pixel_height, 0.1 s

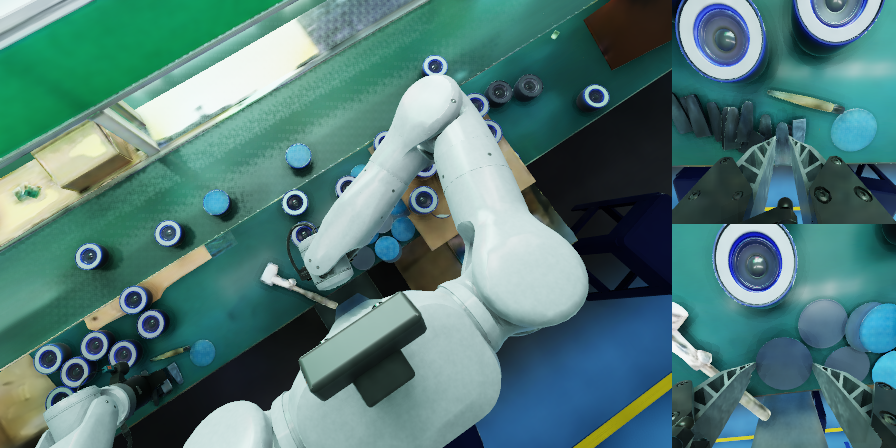R -26 868 39, 0 100 0, 91 -1 42, 65. L -439 870 -244, 0 100 0, 84 1 54, 15. Camera 908, -1 99 17, 100 1 0

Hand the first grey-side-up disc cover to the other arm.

R329265040500500500494 L161382033500500500485
